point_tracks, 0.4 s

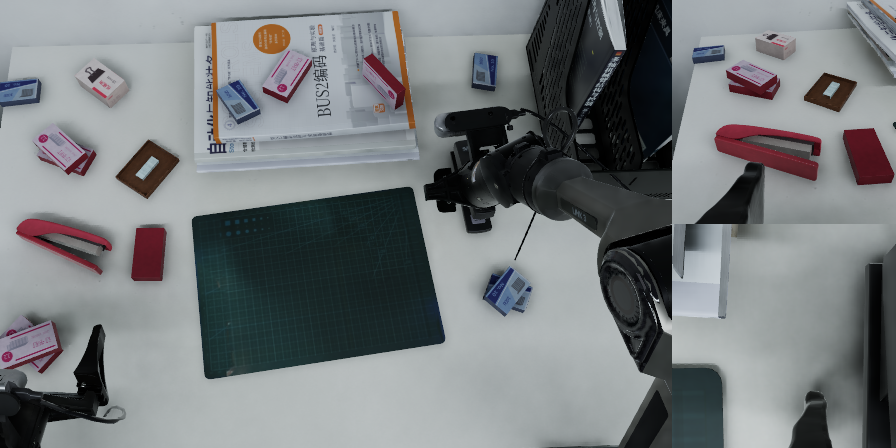R 179 -46 926, -3 5 100, 99 -13 4, 61. L -296 114 705, 2 -76 65, 100 4 2, 101. Camera 854, 0 -38 -93
0: (493.7, 179.3, 0.807)
1: (440.3, 193.8, 0.925)
2: (500.1, 186.1, 0.928)
10: (5.9, 450.7, 0.627)
11: (104.3, 338.3, 0.706)
12: (-15.4, 334.0, 0.704)

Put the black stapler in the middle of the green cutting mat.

0: (494.6, 177.2, 0.809)
1: (441.6, 190.2, 0.927)
2: (500.1, 182.9, 0.930)
